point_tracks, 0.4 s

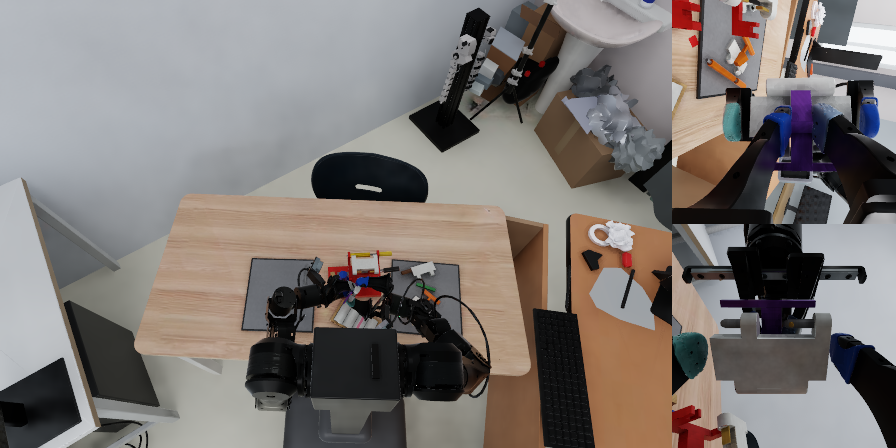R 53 185 1064, -94 -32 -11, 29 -59 -75, 87. L 39 172 1066, 90 -8 42, 30 -59 -75, 14. Camera 1246, -2 -47 -88
0: (397.2, 306.4, 1.078)
1: (349.5, 301.9, 1.105)
2: (362.5, 283.5, 1.024)
10: (308.8, 295.5, 1.016)
11: (352.6, 285.4, 1.053)
12: (348.5, 291.2, 1.079)

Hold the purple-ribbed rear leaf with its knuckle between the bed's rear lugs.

0: (396.8, 306.6, 1.077)
1: (352.0, 297.9, 1.084)
2: (358.8, 288.4, 1.042)
10: (308.8, 295.5, 1.015)
11: (353.3, 284.5, 1.049)
12: (347.7, 292.2, 1.083)
